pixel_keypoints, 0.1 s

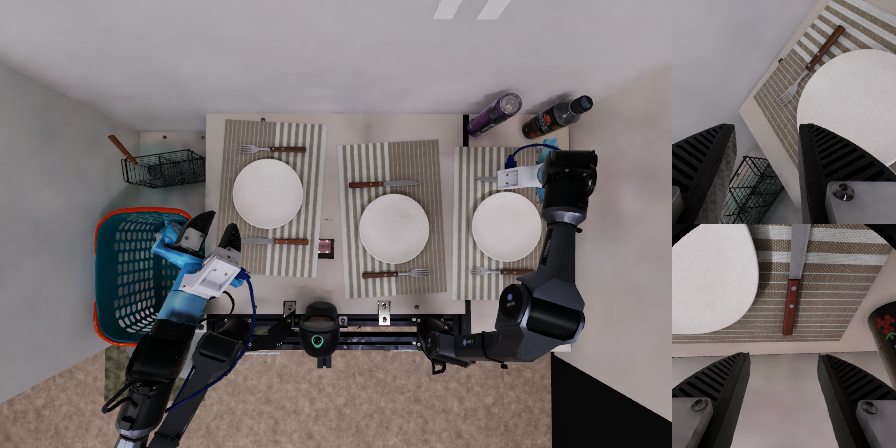R 527 -115 652, 51 -6 86, -4 -100 -5, 55. L -234 -1 516, 10 -80 59, 60 52 61, 37. Camera 761, 1 -2 -100

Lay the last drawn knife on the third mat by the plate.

done
